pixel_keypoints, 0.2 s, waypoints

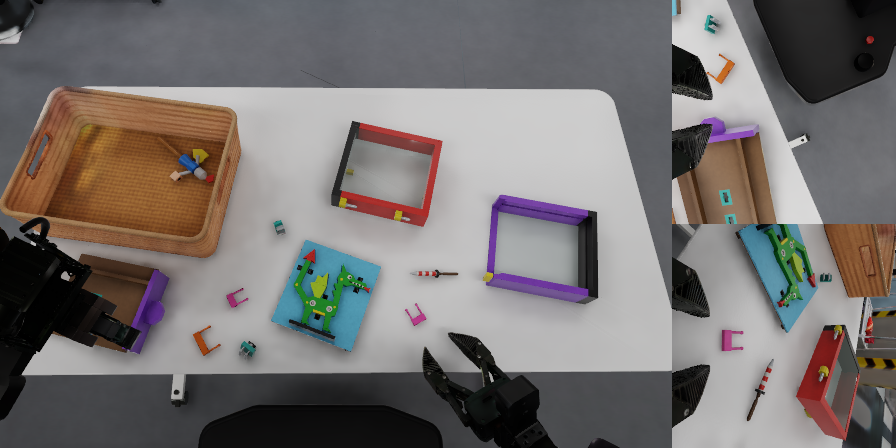R 175 204 826, -42 -51 75, 88 -43 20, 45. L -313 156 700, -1 39 92, -92 -37 15, 23. Camera 872, 2 -39 -92

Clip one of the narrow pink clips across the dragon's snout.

R644753509584684509613660507 L245632498270649499299669499
